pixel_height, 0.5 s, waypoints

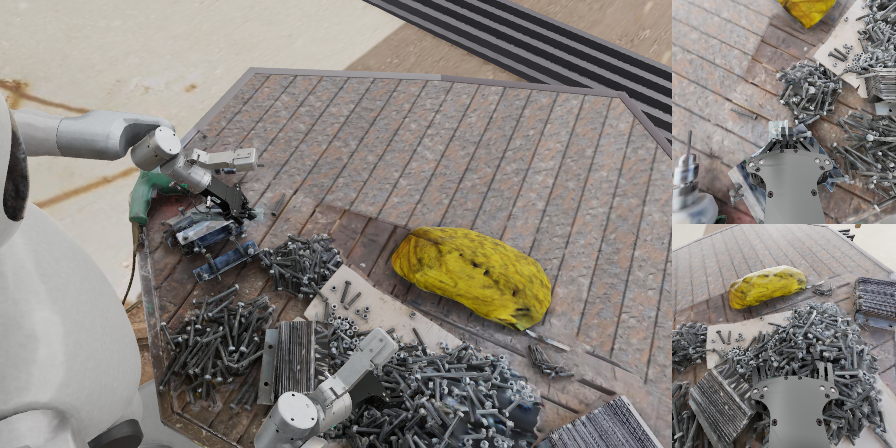R 83 927 362, 60 60 53, 65 2 -76, 69. L -188 982 752, 63 78 -1, 1 -2 -100, 3. Camera 1084, 0 80 59, 100 0 0

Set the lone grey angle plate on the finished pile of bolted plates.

L224220093501509502497
